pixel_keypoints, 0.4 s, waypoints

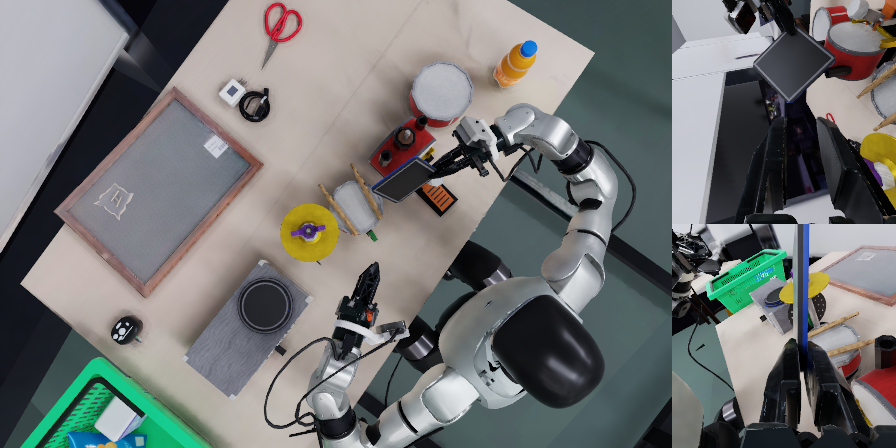R 176 -92 976, -86 48 17, -37 -82 44, 6. L 61 76 906, 35 -88 33, -17 29 94, 20. Camera 1194, 0 -10 -100

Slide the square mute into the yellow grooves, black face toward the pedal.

R651335450609404524602391516 L509672497529573500536564495
